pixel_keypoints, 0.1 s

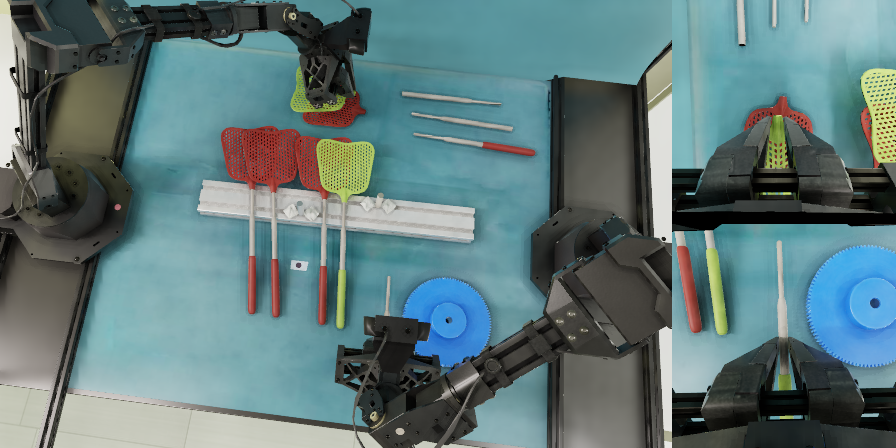R 81 190 818, 8 -32 94, 99 9 -5, 8. L 28 -252 945, 55 36 75, -15 93 -33, 9. Camera 897, 1 -29 -96

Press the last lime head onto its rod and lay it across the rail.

R563749448544677455556676457 L469231424510299434512284431
